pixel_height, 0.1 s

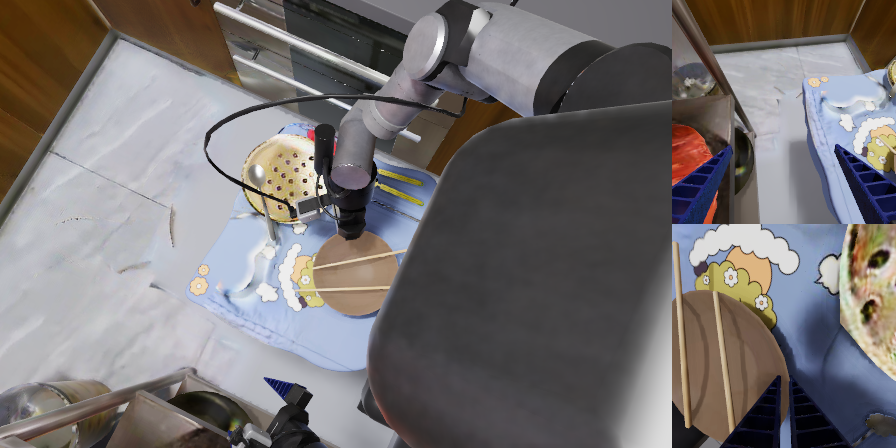R 20 1056 176, -11 92 -37, -18 35 92, 10. L -147 888 -154, -66 60 45, 55 -1 83, 103. Camera 1093, 0 98 18, 100 0 0

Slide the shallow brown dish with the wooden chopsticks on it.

R345229036501501500496
